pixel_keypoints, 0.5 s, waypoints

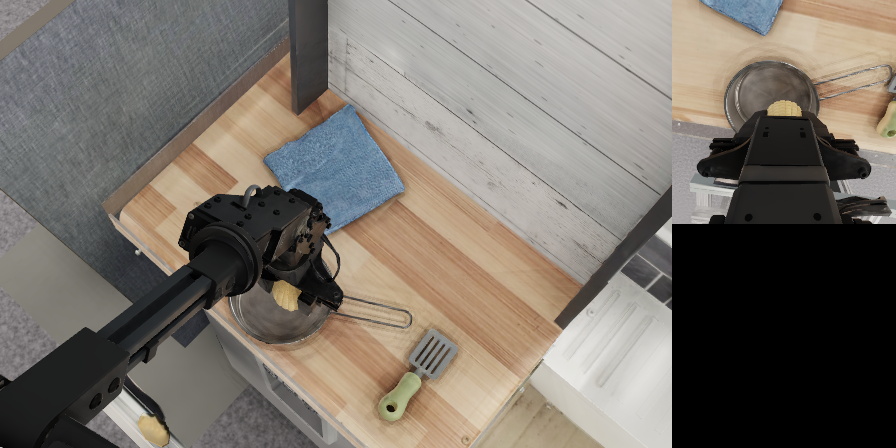R -40 56 731, -1 39 92, 85 48 -20, 33. Camera 761, 0 -38 -93

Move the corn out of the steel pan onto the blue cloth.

R571412539534495528584507539
